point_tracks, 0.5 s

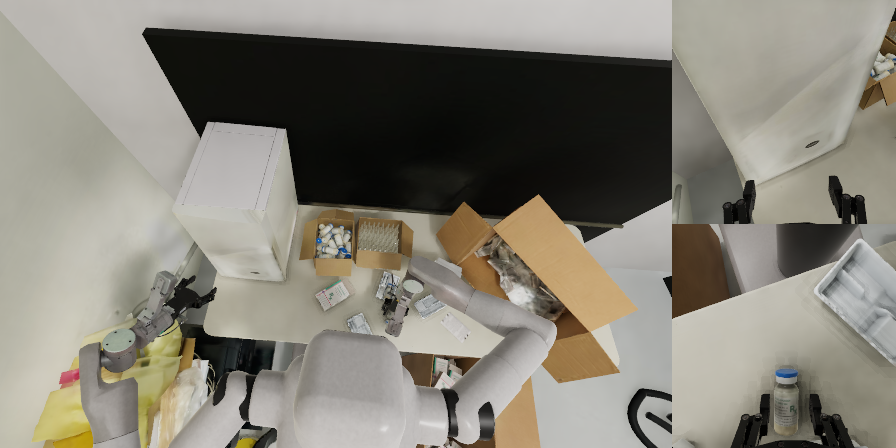R 202 328 1101, -16 67 73, -91 -38 16, 38. L -398 184 897, 34 -40 85, 89 42 -16, 70. Camera 1164, 2 -44 -90
0: (401.9, 297.7, 1.014)
1: (399.0, 317.3, 1.096)
2: (384.1, 310.5, 1.105)
10: (169.2, 312.3, 0.795)
11: (214.5, 293.0, 0.890)
12: (189.7, 279.2, 0.904)

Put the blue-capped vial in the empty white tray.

0: (400.9, 299.7, 1.028)
1: (395.3, 317.4, 1.112)
2: (386.8, 313.6, 1.118)
